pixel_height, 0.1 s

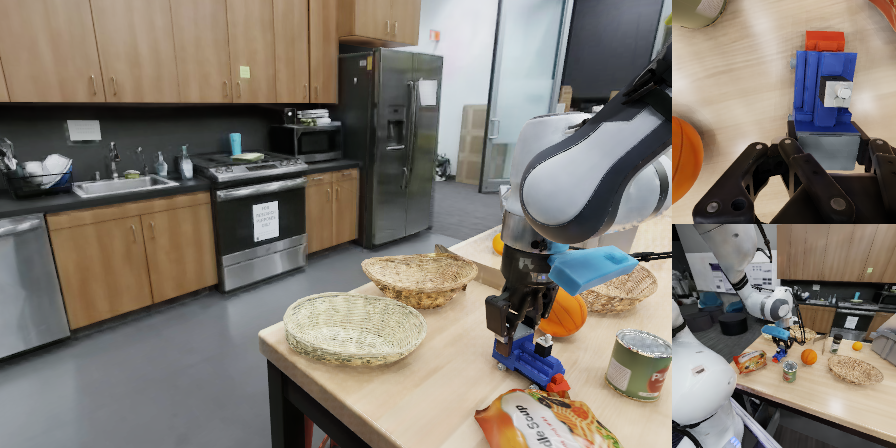R 280 361 521, 0 100 0, -86 0 -50, 49. Camera 402, 0 31 95, 100 -1 0

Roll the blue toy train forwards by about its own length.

R527349041500499500460
